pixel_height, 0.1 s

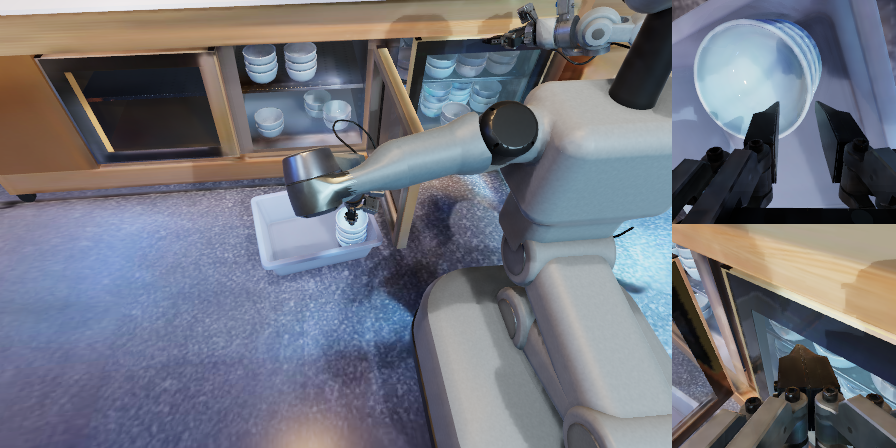R 445 573 1178, -67 41 62, 68 0 74, 0. L 53 1006 845, 3 97 25, -11 25 -96, 24. Camera 1198, 0 77 64, 100 0 0

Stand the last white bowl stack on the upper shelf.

R486041624 L352227170498500500501
